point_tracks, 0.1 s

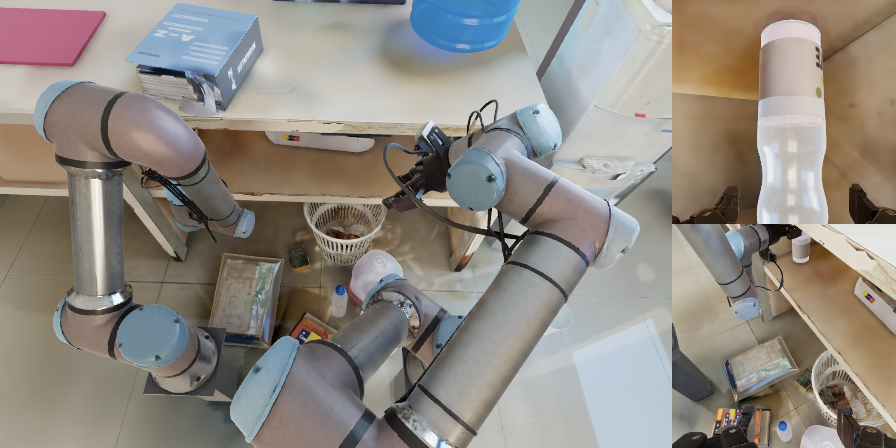R 122 -66 784, -54 23 81, 50 -69 53, 67. L -495 -292 1106, -39 -69 61, -92 32 -23, 87. Camera 1362, 2 -53 -85
0: (439.1, 172.8, 0.687)
1: (386.1, 206.2, 0.761)
2: (403.4, 179.2, 0.807)
10: (172.0, 147.6, 1.033)
11: (148.0, 129.2, 1.094)
12: (185.4, 119.6, 1.118)

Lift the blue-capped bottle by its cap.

0: (439.0, 172.9, 0.687)
1: (386.1, 206.2, 0.761)
2: (403.3, 179.2, 0.807)
10: (172.1, 149.7, 1.025)
11: (147.9, 131.0, 1.086)
12: (185.5, 121.2, 1.110)
